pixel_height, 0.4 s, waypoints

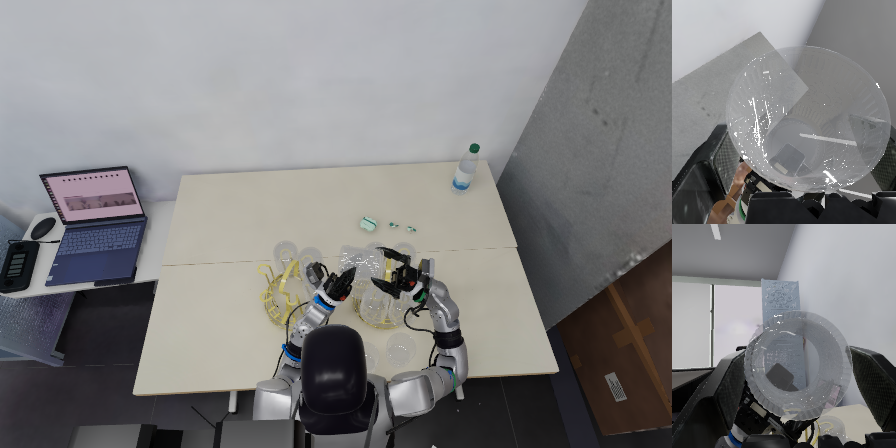R 73 776 399, -82 -55 16, 18 1 98, 71. L 24 783 407, 56 -71 42, -21 -61 -76, 76. Camera 1128, -2 83 55, 100 3 0

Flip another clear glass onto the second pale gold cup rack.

R377265352500500500484 L356263345500500500484
